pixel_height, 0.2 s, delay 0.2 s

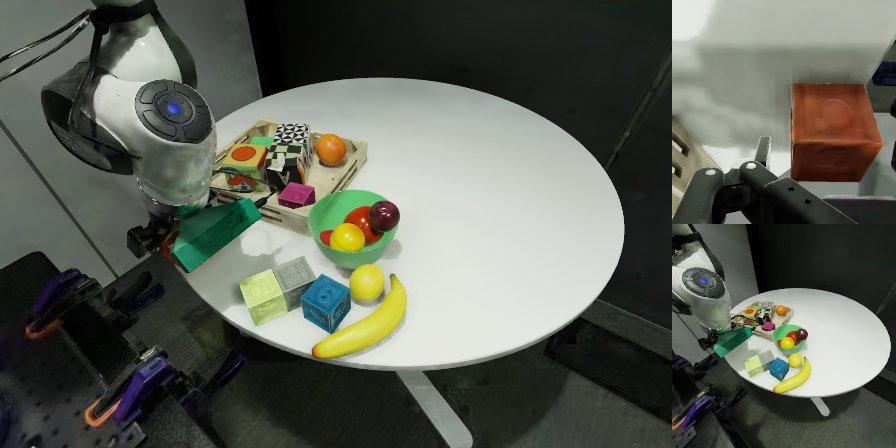R -304 447 442, -41 85 33, -63 0 -77, 87. Camera 489, -3 69 72, 100 4 0

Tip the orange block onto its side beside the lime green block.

R178241031499499497460
